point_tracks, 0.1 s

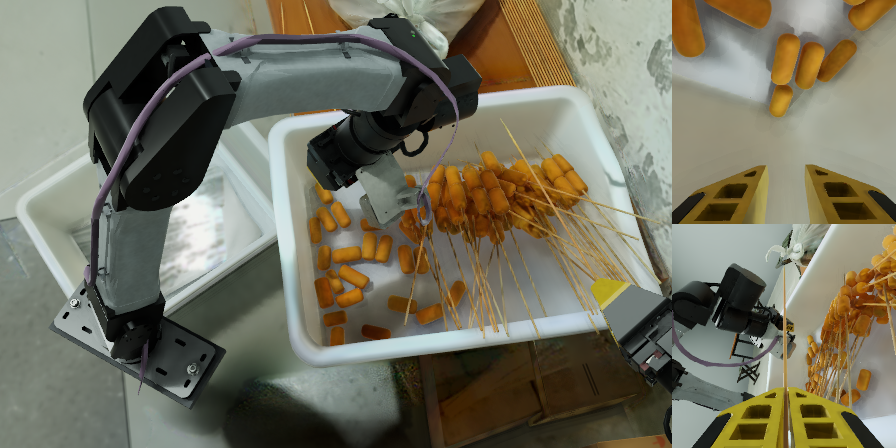R 264 66 639, -57 -65 51, 41 31 86, 2. L -3 -73 822, -33 22 92, -74 54 -40, 22. Camera 802, 0 -43 -90
0: (709.8, 386.0, 0.578)
1: (603.8, 289.1, 0.630)
2: (605.1, 294.1, 0.649)
10: (369.7, 132.6, 0.712)
11: (321.3, 174.6, 0.814)
12: (345.8, 158.0, 0.831)

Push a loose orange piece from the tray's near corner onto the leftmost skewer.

0: (709.6, 386.2, 0.578)
1: (603.6, 289.4, 0.630)
2: (604.8, 294.1, 0.648)
10: (368.7, 134.2, 0.717)
11: (319.9, 175.5, 0.818)
12: (345.6, 159.9, 0.835)
